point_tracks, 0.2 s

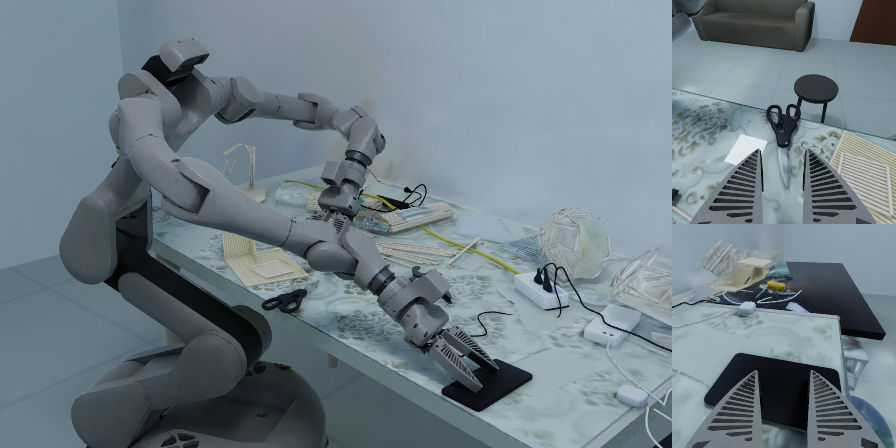R 270 280 1469, 71 66 -25, -55 29 -78, 63. L -45 63 1880, -37 85 -36, -86 -17 49, 55. Camera 792, 0 -94 -34
0: (434.1, 330.3, 1.499)
1: (491.0, 365.5, 1.502)
2: (472.7, 385.4, 1.437)
10: (335.9, 207.8, 1.924)
11: (303.6, 247.8, 1.898)
12: (330.5, 253.7, 1.862)

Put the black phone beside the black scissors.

0: (430.9, 333.5, 1.499)
1: (487.4, 369.7, 1.501)
2: (468.3, 389.5, 1.436)
10: (335.9, 207.8, 1.924)
11: (303.3, 247.7, 1.899)
12: (330.7, 253.7, 1.861)
